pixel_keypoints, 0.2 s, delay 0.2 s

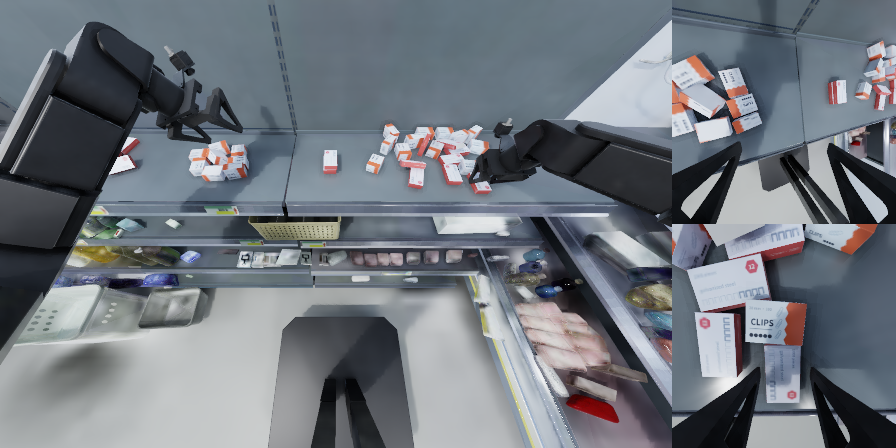R 410 -124 525, 0 26 97, 100 1 -1, 56. L -257 -203 420, 38 17 91, 92 -7 -37, 99. Base. Camera 409, 0 -51 -86

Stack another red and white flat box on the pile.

R684396509632435506656435507 L318299500405354500368374500 B500500500
